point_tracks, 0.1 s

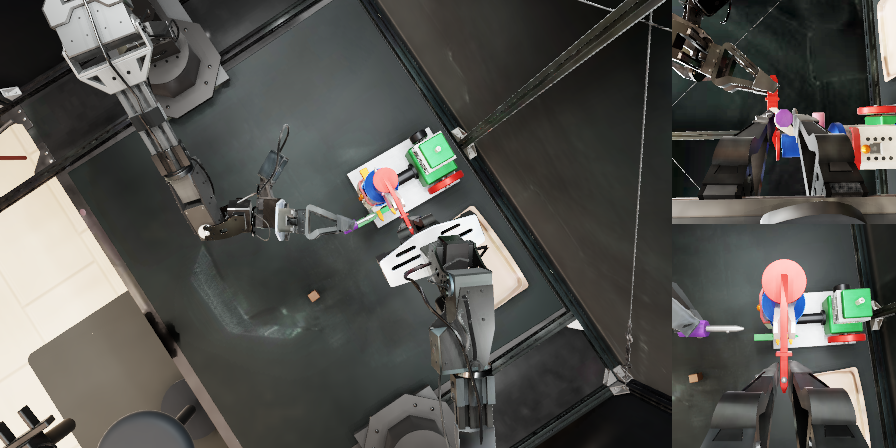R 114 2 783, -14 -29 95, 90 -44 0, 6. L 18 3 801, 100 -3 2, -2 3 100, 14. Camera 1059, 0 -4 -100
0: (434.0, 251.1, 0.669)
1: (401.4, 228.8, 0.783)
2: (416.1, 221.6, 0.783)
10: (272.3, 228.1, 0.798)
11: (347.1, 225.9, 0.818)
12: (348.0, 225.4, 0.783)

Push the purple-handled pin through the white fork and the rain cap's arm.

0: (434.2, 251.1, 0.669)
1: (403.2, 228.1, 0.783)
2: (414.7, 222.4, 0.783)
10: (270.9, 230.2, 0.789)
11: (347.0, 228.6, 0.798)
12: (347.2, 228.1, 0.778)
